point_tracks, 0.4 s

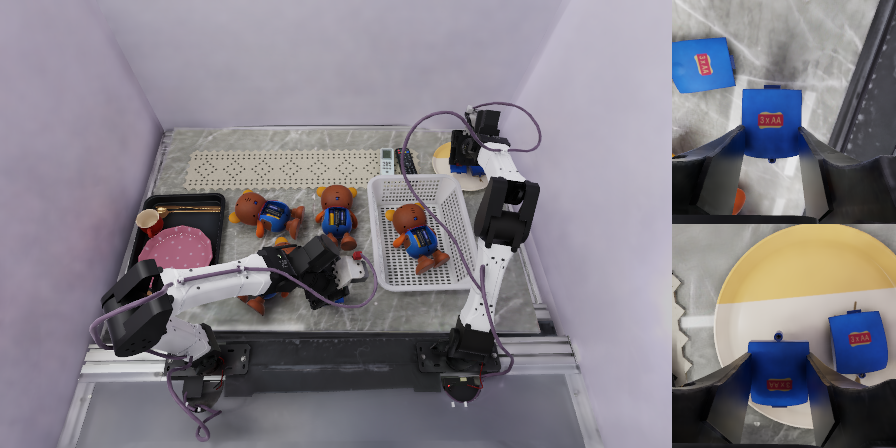R 386 -203 1159, -2 -20 98, 100 4 2, 45. L -17 172 915, 54 31 78, 24 84 -50, 44. Camera 948, 2 -51 -86
0: (472.7, 160.8, 1.041)
1: (448.0, 159.2, 1.158)
2: (468.4, 160.2, 1.160)
10: (299.4, 283.9, 0.821)
11: (332.0, 305.0, 0.899)
12: (326.1, 281.0, 0.931)

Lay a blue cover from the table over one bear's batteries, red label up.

0: (470.3, 164.6, 1.012)
1: (458.2, 160.9, 1.132)
2: (477.2, 167.7, 1.120)
10: (269.8, 277.6, 0.784)
11: (307.6, 289.4, 0.874)
12: (296.5, 268.9, 0.899)
